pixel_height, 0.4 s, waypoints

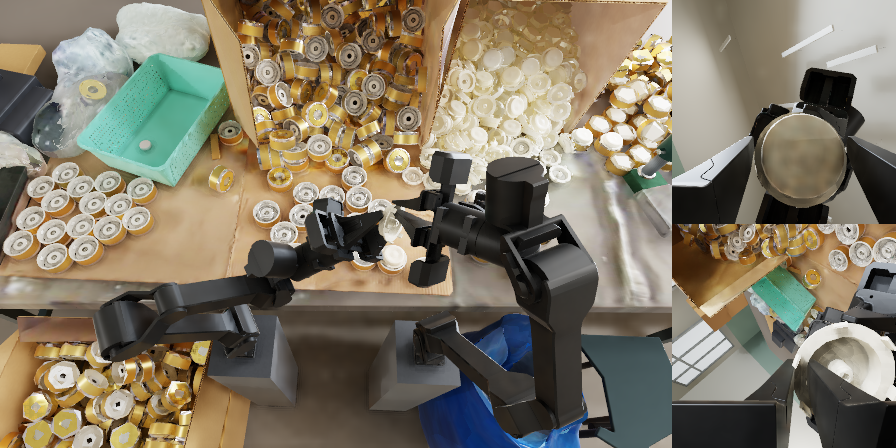R 101 512 313, -65 47 59, -12 71 -70, 6. L 84 540 303, 79 -60 15, -55 -79 -25, 57. Camera 940, 1 88 48, 100 -1 0

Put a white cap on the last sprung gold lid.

R399207428500500500516 L386221400500500500496
